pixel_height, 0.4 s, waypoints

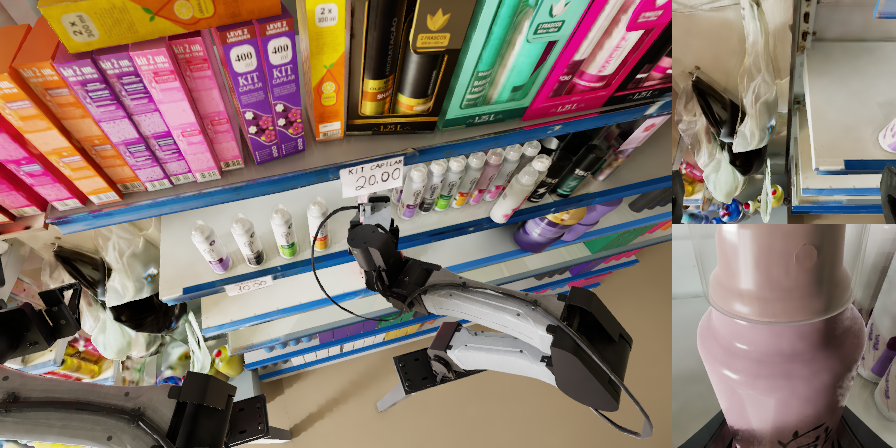R 72 614 421, -5 29 96, 100 -3 6, 44. L -426 453 169, -21 56 80, 96 -1 26, 98. Camera 707, 0 84 54, 100 0 0

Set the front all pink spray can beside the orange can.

R358217092503508501456 L035298253
